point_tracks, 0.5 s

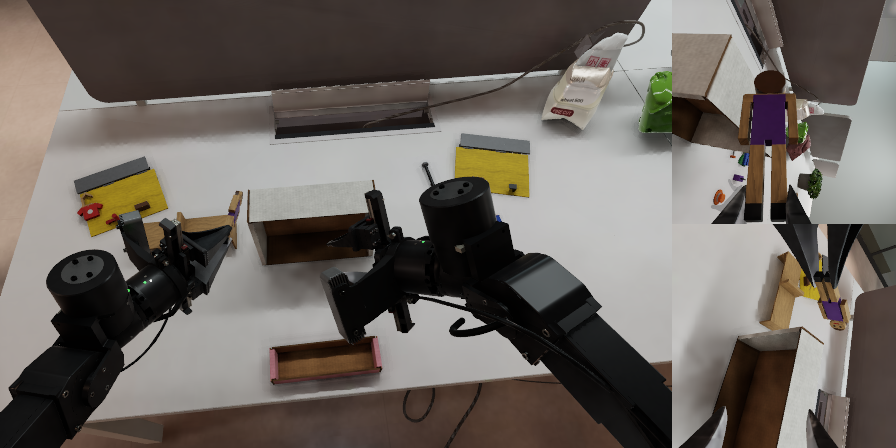R 5 45 533, -74 0 67, -25 -93 -28, 41. L -154 19 585, 55 -54 64, 16 -68 -72, 20. Camera 748, 0 -51 -86
0: (425.5, 266.9, 0.453)
1: (346.0, 282.4, 0.542)
2: (333.9, 237.5, 0.525)
10: (149.8, 294.7, 0.509)
11: (222.1, 227.9, 0.571)
12: (222.9, 247.0, 0.599)

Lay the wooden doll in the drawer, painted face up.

0: (425.3, 266.8, 0.454)
1: (345.6, 282.3, 0.542)
2: (333.5, 237.4, 0.525)
10: (193.6, 297.3, 0.515)
11: (281.9, 248.7, 0.549)
12: (288.1, 268.0, 0.560)
